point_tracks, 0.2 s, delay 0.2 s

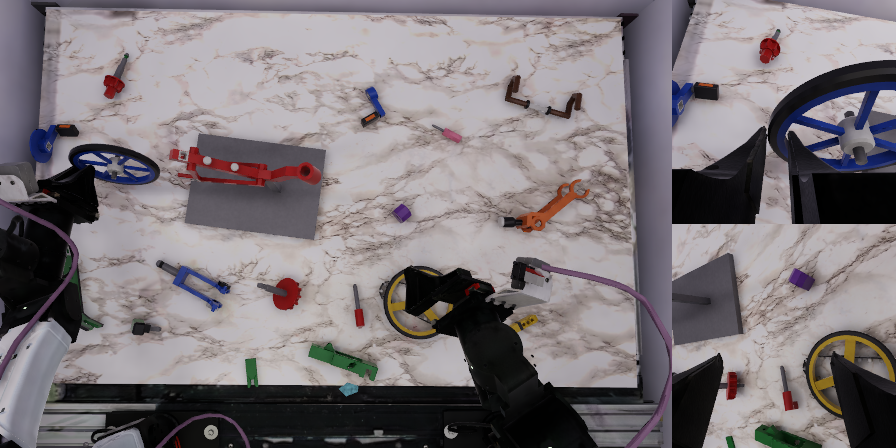R 150 81 668, -14 -74 66, 83 27 48, 89. L -409 -86 727, 1 -94 33, 99 -4 -15, 14. Camera 853, 1 -8 -100
0: (464.5, 355.3, 0.589)
1: (410.0, 271.0, 0.642)
2: (463.8, 286.9, 0.694)
10: (64.0, 242.2, 0.687)
11: (89.5, 169.6, 0.724)
12: (70.4, 170.8, 0.729)

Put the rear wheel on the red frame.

0: (464.5, 355.3, 0.589)
1: (410.0, 270.9, 0.642)
2: (463.8, 286.8, 0.694)
10: (73.8, 233.4, 0.702)
11: (92.1, 158.5, 0.718)
12: (79.2, 157.3, 0.717)
